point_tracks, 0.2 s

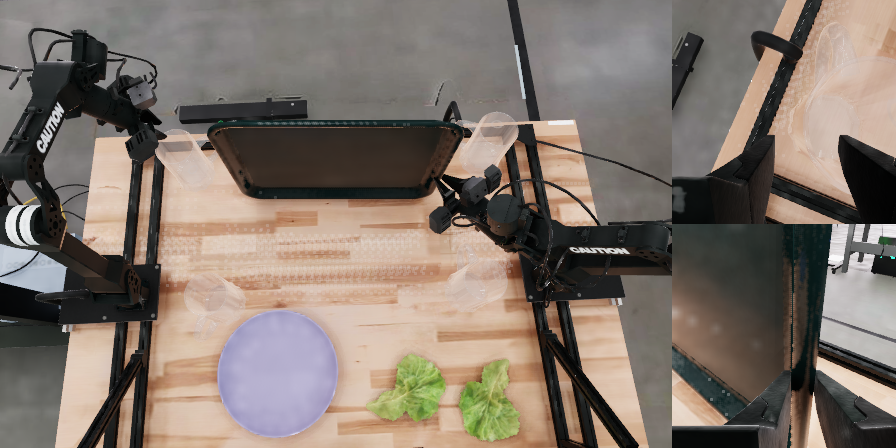R 224 -95 943, -59 -63 51, 78 -60 17, 12. L -383 -204 946, 39 13 91, 42 86 -30, 34. Camera 1003, -1 -30 -95
0: (482.6, 214.2, 0.882)
1: (434.8, 184.0, 0.940)
2: (445.7, 175.5, 0.945)
10: (110.7, 108.9, 0.837)
11: (162.3, 139.3, 0.938)
12: (154.8, 119.5, 0.954)

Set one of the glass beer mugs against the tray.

0: (482.7, 214.2, 0.882)
1: (436.9, 182.5, 0.941)
2: (443.8, 177.1, 0.945)
10: (122.3, 114.2, 0.860)
11: (171.7, 142.8, 0.962)
12: (164.0, 123.4, 0.978)
